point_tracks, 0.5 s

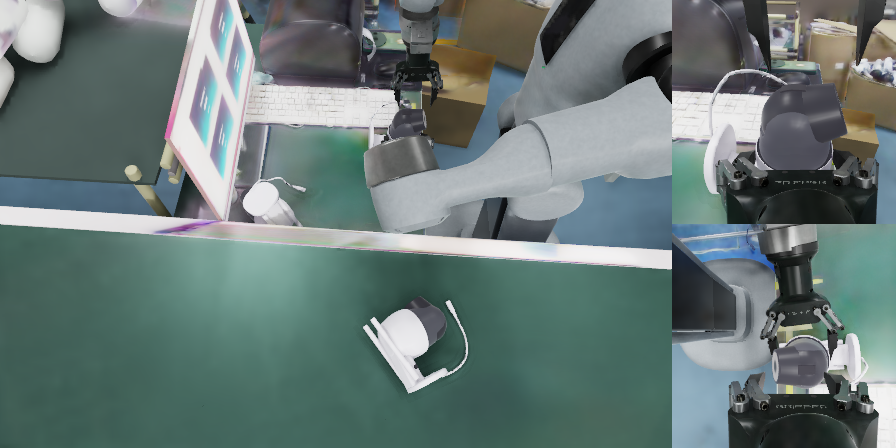R 188 -284 1032, 10 53 84, -99 -3 14, 71. L 177 -236 1134, -2 -58 82, 100 -4 0, 87. Camera 947, 0 -46 -89
0: (417.8, 62.7, 0.931)
1: (434.4, 104.8, 1.026)
2: (395.7, 105.2, 1.039)
10: (411.0, 154.5, 1.036)
11: (424.0, 133.2, 1.134)
12: (383.2, 134.9, 1.134)

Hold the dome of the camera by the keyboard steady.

0: (417.3, 68.7, 0.942)
1: (433.3, 109.3, 1.038)
2: (395.4, 109.7, 1.050)
10: (411.1, 154.6, 1.036)
11: (420.7, 133.3, 1.134)
12: (386.5, 134.8, 1.134)
